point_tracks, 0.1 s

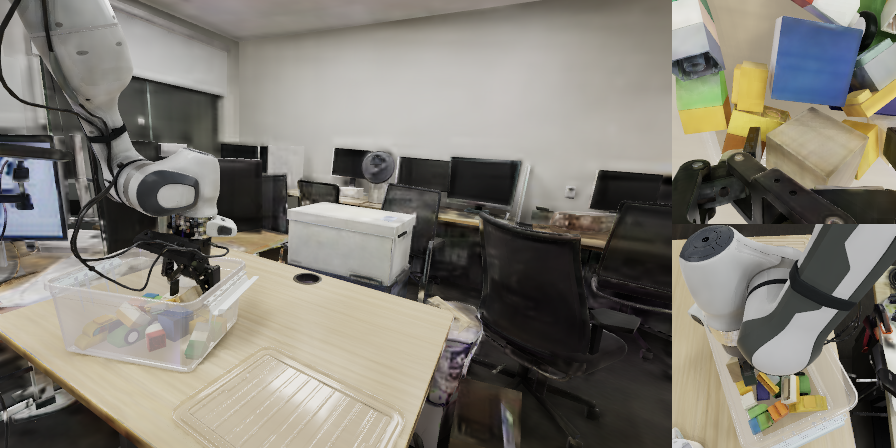R -338 178 752, -16 95 26, -94 -23 26, 86. Camera 433, 7 -97 -24
0: (192.5, 252.6, 0.721)
1: (209.4, 307.3, 0.738)
2: (172.0, 294.0, 0.766)

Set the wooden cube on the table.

0: (191.6, 257.6, 0.720)
1: (209.7, 312.2, 0.737)
2: (171.9, 299.6, 0.765)
